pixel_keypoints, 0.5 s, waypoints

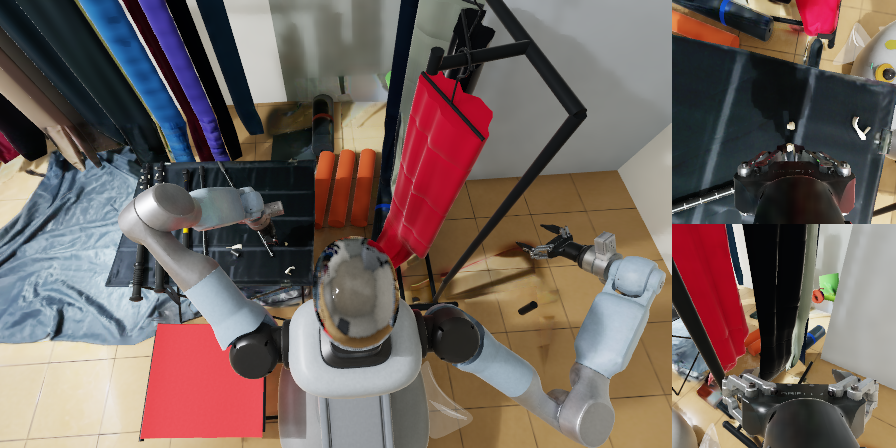R 588 29 1108, -43 -32 84, 84 -49 24, 104. L -217 69 1328, 15 43 89, 24 86 -46, 10. Camera 1232, -2 -46 -89

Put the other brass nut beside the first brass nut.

L431509506443536504441521508
